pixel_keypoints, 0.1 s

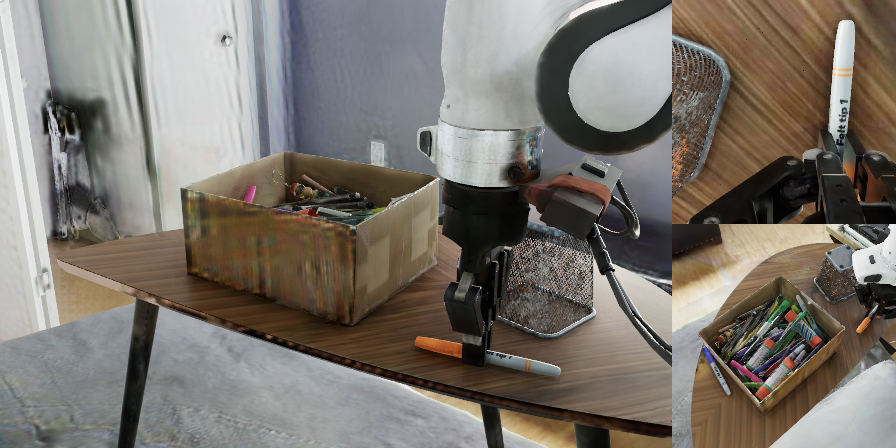R 131 116 752, 0 94 35, -44 31 -84, 11. Camera 381, 0 -94 -35

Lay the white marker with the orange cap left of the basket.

R650504500645676495639691507
